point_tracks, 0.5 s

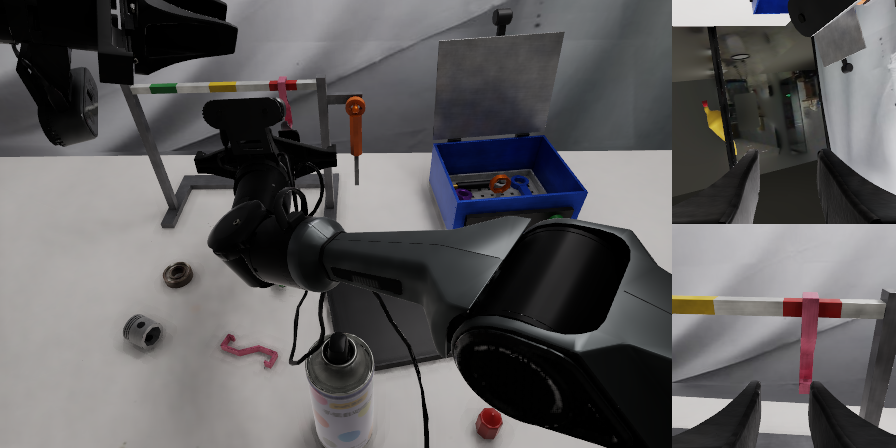R -83 -119 579, -2 -60 80, 100 -4 -1, 26. L -98 -155 352, 90 -4 43, -33 -72 61, 33. Camera 480, -5 -73 -68
0: (262.1, 180.5, 0.484)
1: (254.6, 132.8, 0.579)
2: (290.1, 131.2, 0.579)
10: (30.0, 1.3, 0.300)
11: (207.2, 12.6, 0.368)
12: (217.8, 43.5, 0.336)

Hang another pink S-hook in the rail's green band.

0: (244.3, 202.1, 0.443)
1: (214.6, 153.1, 0.533)
2: (253.1, 146.6, 0.541)
10: (30.3, 1.1, 0.300)
11: (207.2, 12.2, 0.369)
12: (218.1, 43.6, 0.336)
